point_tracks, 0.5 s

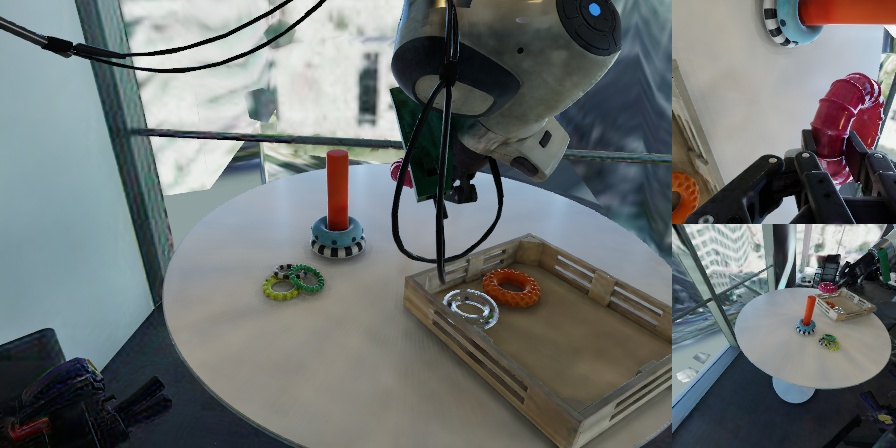R 144 -70 678, -16 27 95, -18 -95 24, 28. Camera 458, 0 -88 -48
0: (467.6, 141.7, 0.564)
1: (436.1, 192.2, 0.672)
2: (428.6, 162.8, 0.684)

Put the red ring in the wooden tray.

0: (513.8, 166.6, 0.534)
1: (479.8, 204.7, 0.647)
2: (478.2, 191.4, 0.652)
